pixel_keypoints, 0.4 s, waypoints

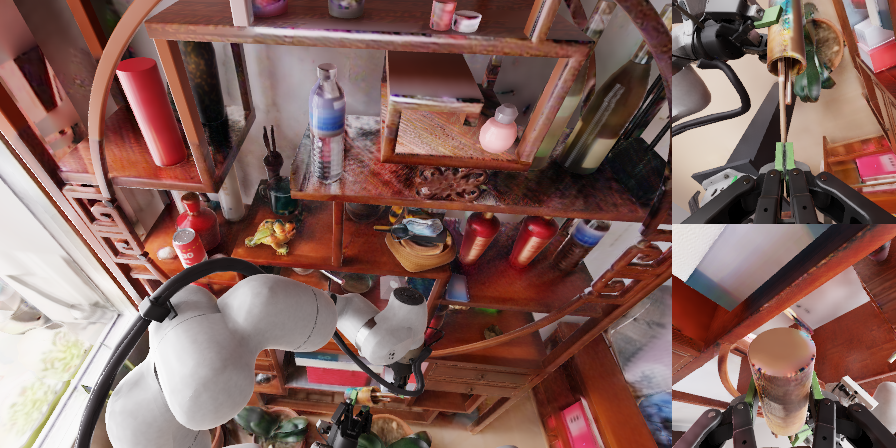R 79 532 1042, 39 -87 31, -76 -49 -42, 50. L 175 451 913, 4 86 50, 53 -45 72, 5. Camera 1099, 2 -70 -72

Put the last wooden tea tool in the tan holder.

R511818500528758492522755508 L547709557548746551546753558
